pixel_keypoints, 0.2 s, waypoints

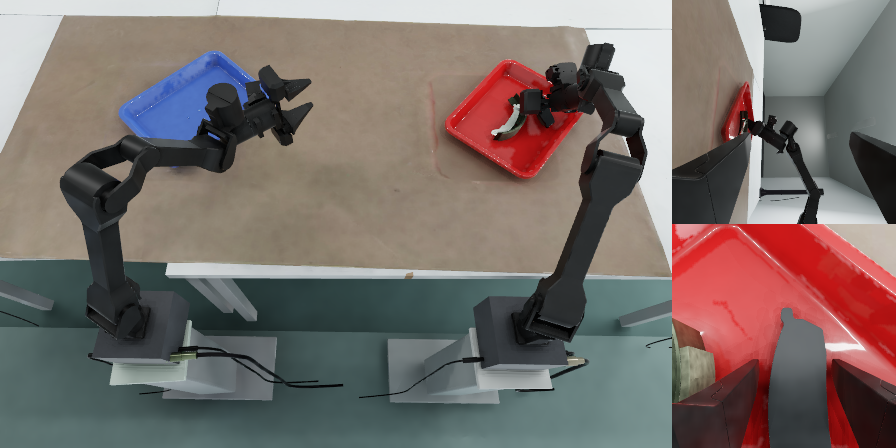R 555 -321 1060, -5 -15 99, 100 -6 5, 47. L -62 -276 841, 84 -50 23, 0 -43 -90, 64. Camera 835, 1 -43 -90

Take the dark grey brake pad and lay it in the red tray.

R732313500694324500715322500 L422344500470284496473331503
